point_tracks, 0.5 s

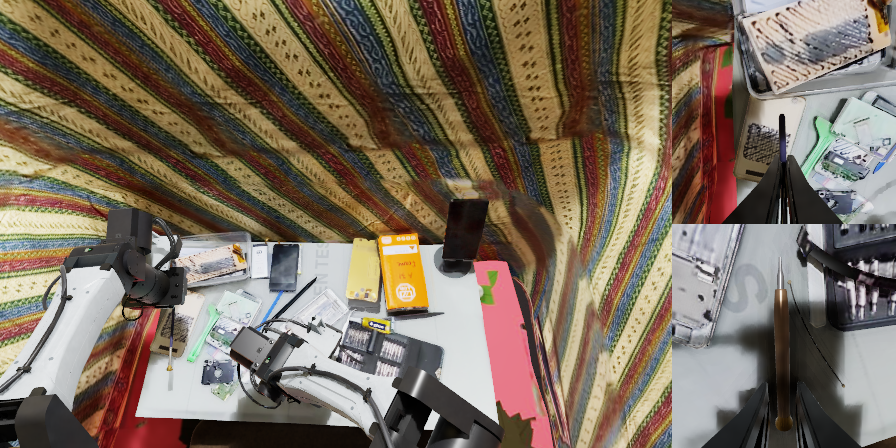R -48 293 794, 11 37 92, 90 36 -25, 21. L -310 136 795, 2 33 94, 100 -6 -1, 5. Camera 847, -3 -50 -87
0: (298.4, 375.9, 0.683)
1: (301.3, 373.3, 0.799)
2: (320.4, 383.0, 0.789)
10: (144.6, 283.1, 0.682)
11: (180.1, 295.0, 0.795)
12: (166.8, 295.8, 0.795)

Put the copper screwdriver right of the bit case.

0: (298.1, 375.7, 0.683)
1: (305.9, 375.5, 0.796)
2: (315.2, 380.4, 0.791)
10: (144.6, 283.0, 0.682)
11: (178.7, 295.0, 0.795)
12: (168.2, 295.6, 0.795)
